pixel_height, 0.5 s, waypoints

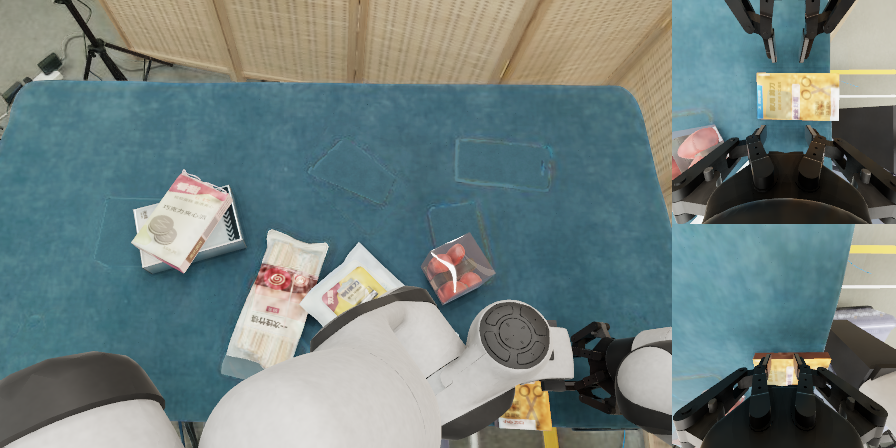R 383 791 52, -32 95 1, -5 0 -100, 36. L 256 791 60, 23 97 -2, -4 -1 -100, 60. Camera 844, 0 93 37, 100 0 0

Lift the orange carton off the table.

R557370026500501499501 L487366026501501501501
